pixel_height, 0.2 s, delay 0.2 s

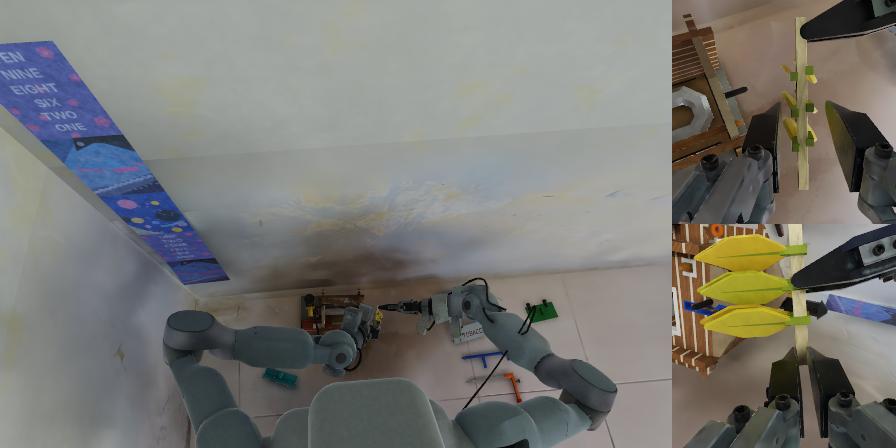R 132 1329 320, -94 33 7, -33 -92 -18, 7. L 110 1337 279, 39 83 41, 91 -26 -33, 27. Camera 1572, -1 91 41, 100 1 0

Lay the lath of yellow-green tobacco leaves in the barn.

R382308242500500500493 L375321232500500501473
